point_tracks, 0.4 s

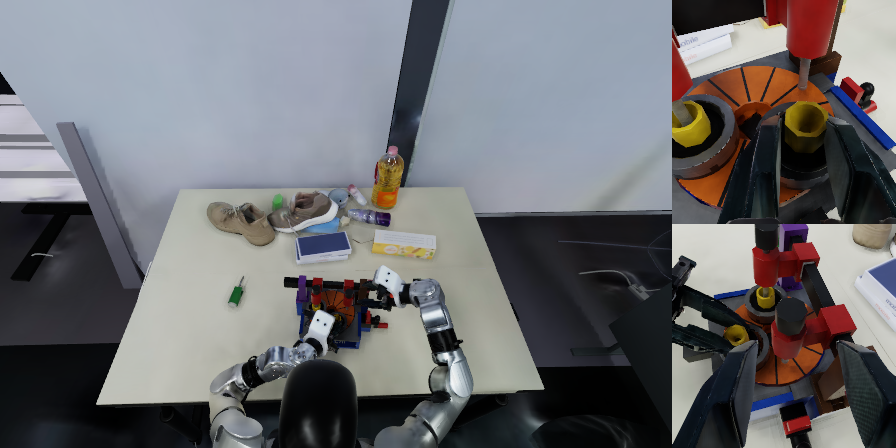R 72 179 881, -84 12 52, 28 -74 62, 44. L 1 255 913, 48 -36 80, 86 38 -34, 22. Camera 987, 3 -66 -75
0: (408.9, 293.6, 0.818)
1: (361.2, 305.1, 0.861)
2: (366.9, 283.6, 0.901)
10: (312.3, 349.9, 0.817)
11: (343.2, 324.0, 0.906)
12: (329.5, 316.4, 0.920)

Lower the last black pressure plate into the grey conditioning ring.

0: (408.9, 293.6, 0.818)
1: (361.1, 305.2, 0.861)
2: (366.9, 283.6, 0.901)
10: (311.7, 349.8, 0.813)
11: (339.0, 320.6, 0.905)
12: (332.5, 317.0, 0.911)
